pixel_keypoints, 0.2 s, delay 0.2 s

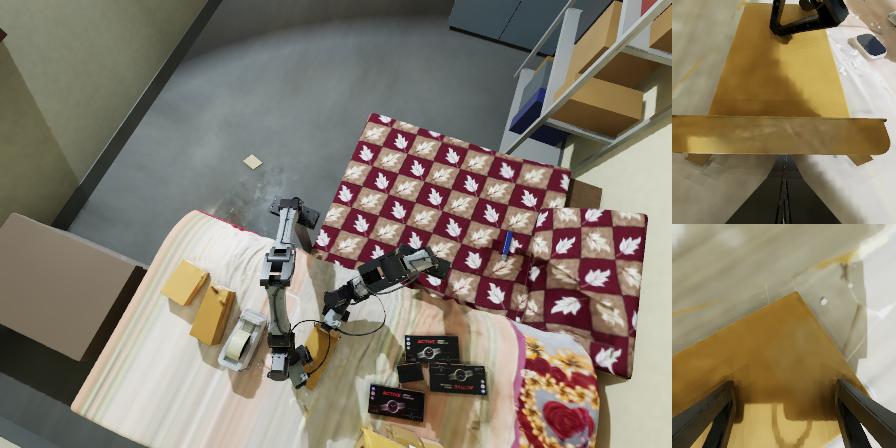R -125 550 1170, 35 71 61, -84 52 -12, 71. L -30 408 1225, -41 84 35, -88 -46 9, 0. Camera 1331, 0 -29 -96

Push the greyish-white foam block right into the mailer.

R454691511478700513456722514 L504626506490657508495661507
